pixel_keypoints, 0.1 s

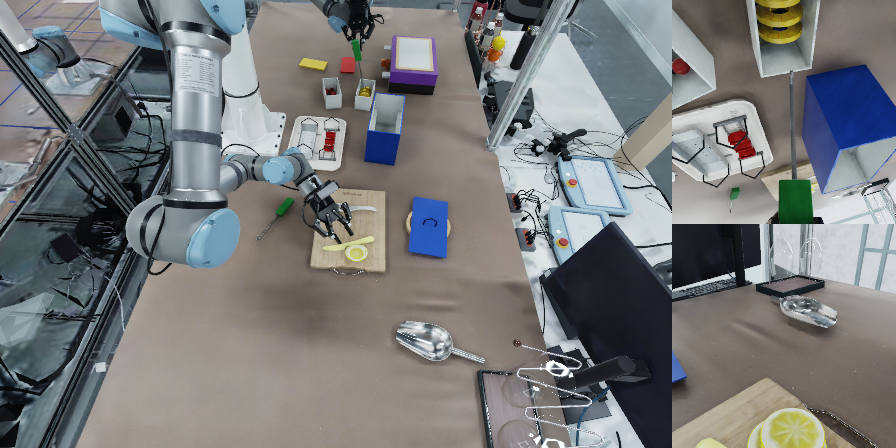R 28 42 1097, 56 83 4, -76 53 -37, 48. L 85 -702 1370, -3 100 3, 95 4 -31, 26. Camera 994, 1 -57 -82

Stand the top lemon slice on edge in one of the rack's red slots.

R490474499521510503500532496 L522191500524237503519237497
